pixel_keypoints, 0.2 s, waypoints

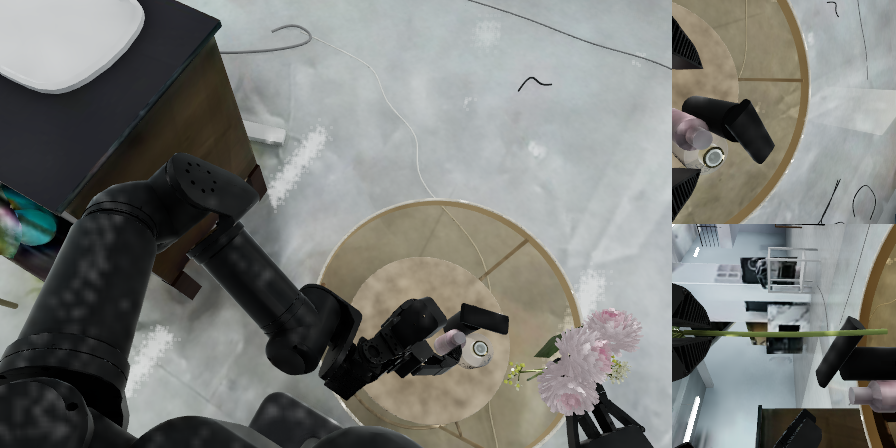R 337 211 650, -30 -81 50, -95 29 -9, 8. L 193 188 795, 70 -7 71, 50 75 -43, 79. Camera 989, 0 -37 -93

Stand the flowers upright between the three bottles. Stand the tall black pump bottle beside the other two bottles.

R733833461725692451712691456 L510685568574721529557629531
